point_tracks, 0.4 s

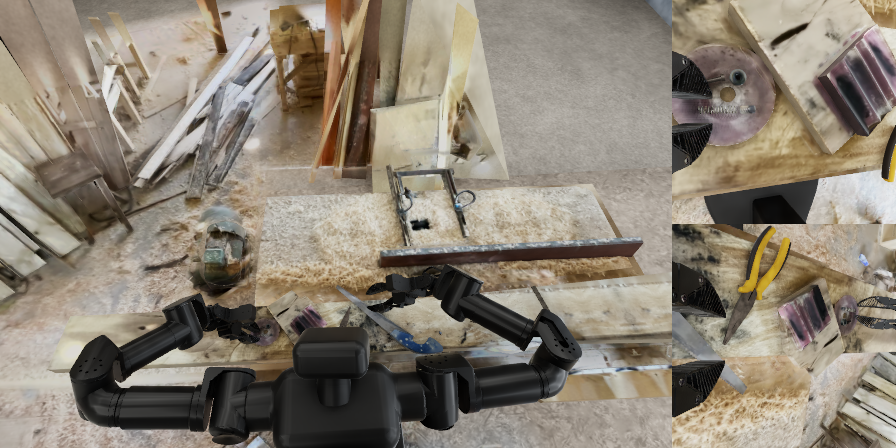R 118 256 1257, -70 33 63, -6 -91 41, 39. L -282 386 1307, 44 48 76, 5 83 -56, 21. Camera 1317, -3 -56 -83
0: (399.9, 292.6, 1.181)
1: (372.0, 309.1, 1.245)
2: (370.3, 291.7, 1.270)
10: (232.6, 325.2, 1.217)
11: (254.6, 340.7, 1.296)
12: (255.4, 328.9, 1.319)

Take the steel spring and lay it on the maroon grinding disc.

0: (399.9, 292.6, 1.181)
1: (372.0, 309.3, 1.245)
2: (370.2, 291.5, 1.270)
10: (227.8, 318.7, 1.169)
11: (250.7, 341.4, 1.236)
12: (252.4, 317.4, 1.282)
